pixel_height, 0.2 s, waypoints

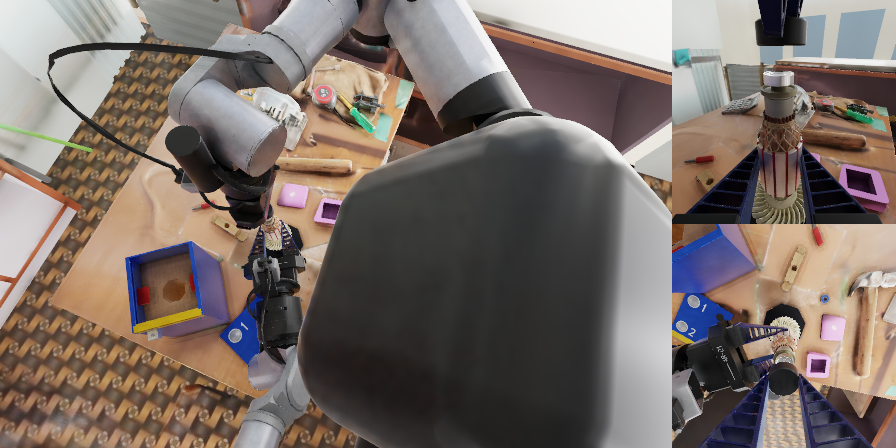R -131 646 246, -10 99 1, 12 0 99, 31. L -134 752 250, -14 0 99, 99 -1 14, 38. Camera 889, 0 95 32, 100 0 0

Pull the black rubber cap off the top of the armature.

R262208244500500501469 L272226137500500500462
